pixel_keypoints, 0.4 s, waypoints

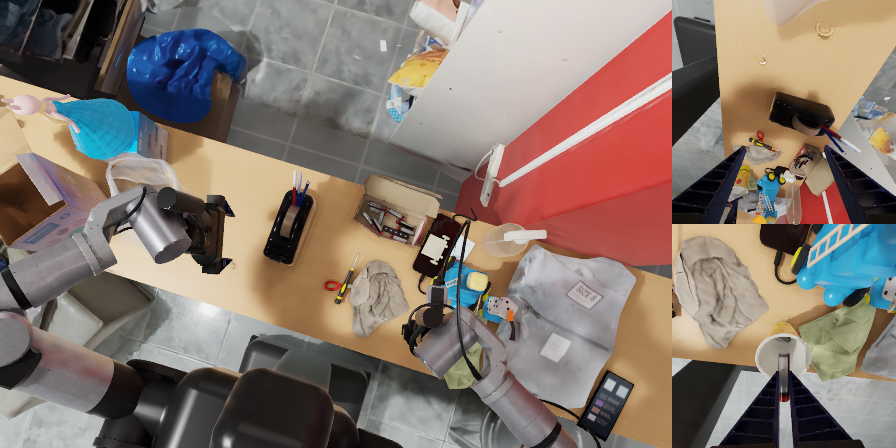R 205 253 1175, 1 11 99, 99 12 -3, 12. L -228 29 1102, 19 11 97, 4 -99 11, 92. Camera 1338, -2 -11 -99

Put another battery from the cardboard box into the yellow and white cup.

R596671534582662530591664531 L370512500396480500393561500
